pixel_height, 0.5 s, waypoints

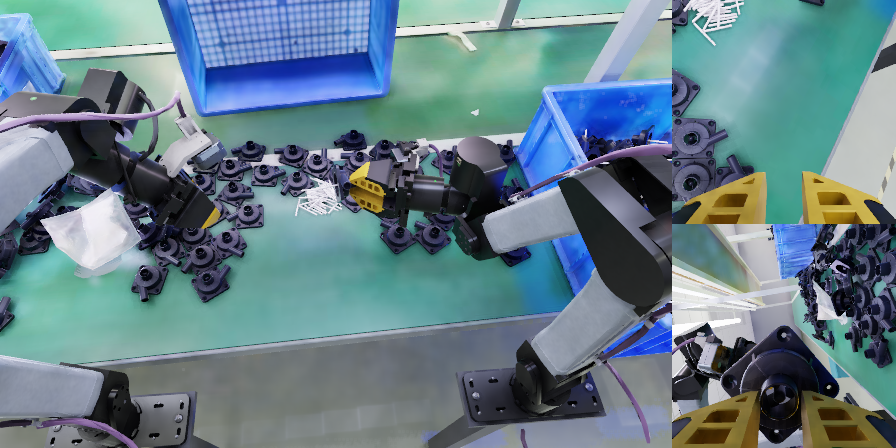R 32 534 427, -98 5 21, 2 99 -15, 17. L -185 514 361, 59 80 10, 57 -32 -76, 14. Camera 719, 0 84 55, 100 0 0

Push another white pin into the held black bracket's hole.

R445151221472547493483 L122210238516449535501
